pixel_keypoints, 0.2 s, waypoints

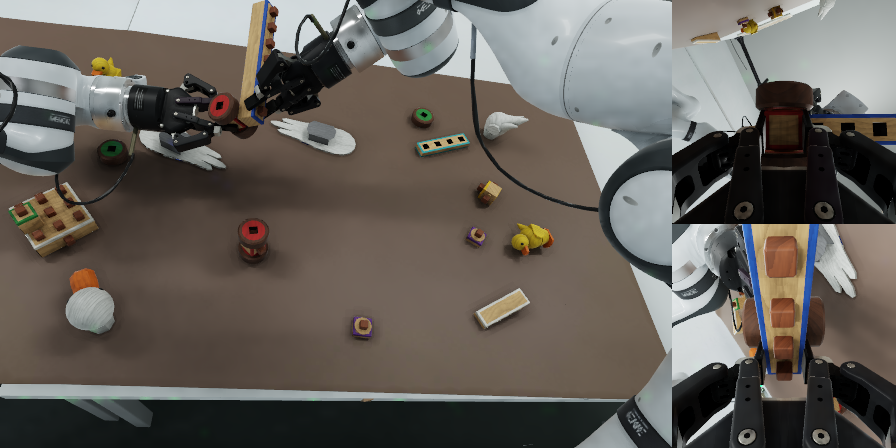R -130 -193 729, -84 47 26, 41 26 87, 32. L -178 -182 753, 99 10 7, 8 -97 23, 32. Camera 714, 16 -52 -84

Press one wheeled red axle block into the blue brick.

R480267501417323521424332483 L330329493402333488401349498
